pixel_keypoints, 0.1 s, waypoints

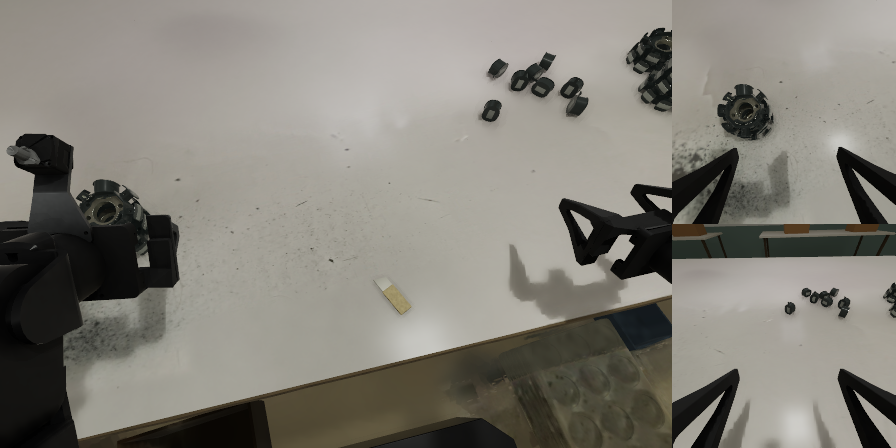R 330 -29 415, -20 -61 77, 98 -19 11, 99. L -230 13 369, -9 -24 97, 100 -5 9, 99. Camera 460, 1 -48 -88

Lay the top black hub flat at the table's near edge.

L139512504295489510185493512
